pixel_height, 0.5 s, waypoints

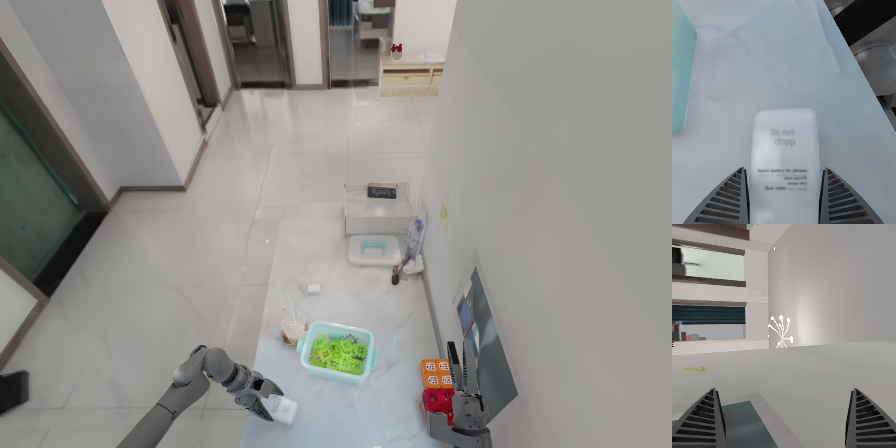R 283 825 379, 0 -41 91, 0 -91 -41, 119. L -233 1233 364, 41 91 -9, -30 5 -95, 71. Camera 1292, -2 72 70, 100 2 0

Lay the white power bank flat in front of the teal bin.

R459345467500500500500 L334405070500439498494
